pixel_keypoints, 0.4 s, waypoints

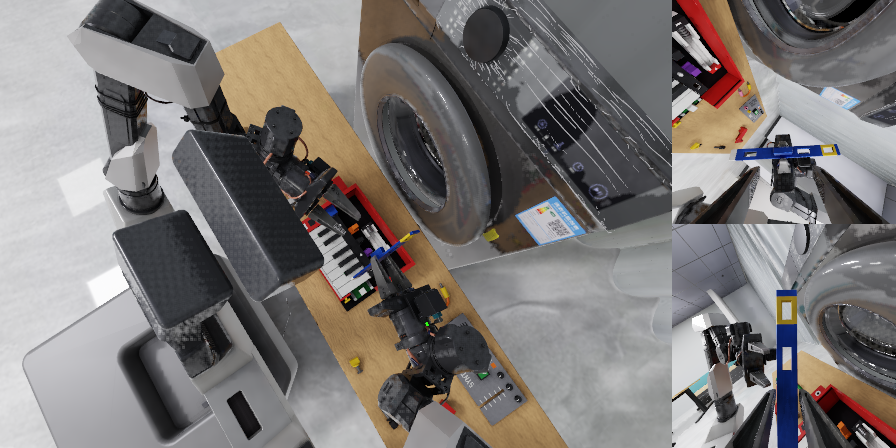R 77 65 569, -39 -85 34, 78 -12 61, 17. L 18 -1 569, 77 64 4, 45 -49 -75, 43. Camera 1167, 0 -23 -97

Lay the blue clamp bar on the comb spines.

R575642500536547499544543482 L457433500520484496501513503
